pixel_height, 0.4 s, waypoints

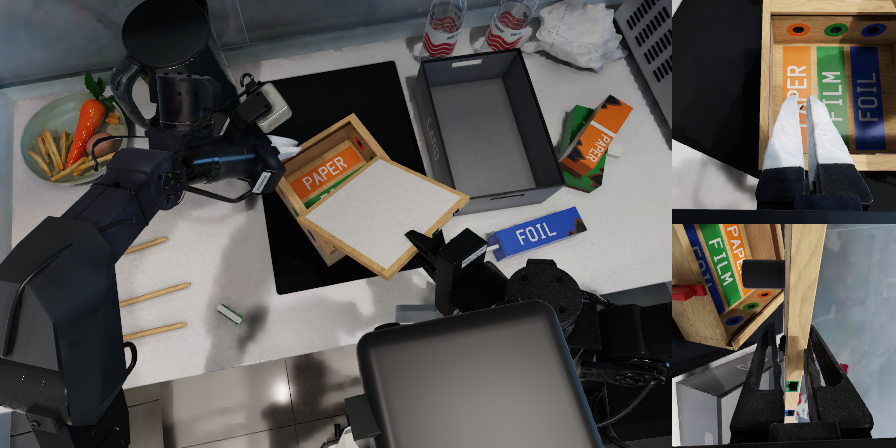R 103 510 134, -58 43 69, -11 -88 45, 9. L -64 564 293, 63 65 43, 56 -1 -83, 0. Camera 743, 0 96 29, 100 0 0

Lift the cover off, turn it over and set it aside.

R420240236451536560491 L292146178
